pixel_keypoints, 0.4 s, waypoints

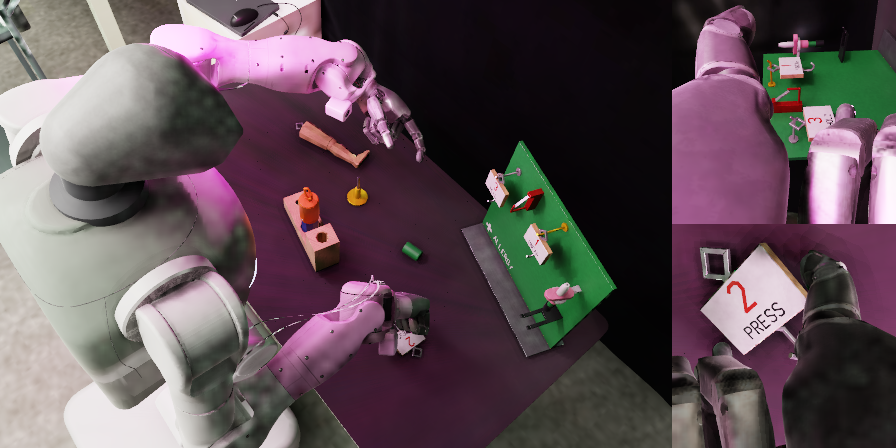R 151 243 1175, 27 79 55, -81 49 -31, 79, tips -60 -52 201, -58 -147 200, -26 -78 97, -6 -81 91, 13 -87 80. L 128 -144 1124, 9 94 -34, 65 21 73, 84, tips -61 52 195, -65 151 194, -28 80 95, -8 83 91, 11 89 81. Camera 1156, 0 -51 -86

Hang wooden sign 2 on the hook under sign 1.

R559611502587653502553688503i500500500 L556319500577406502547382498t500500500i500499500
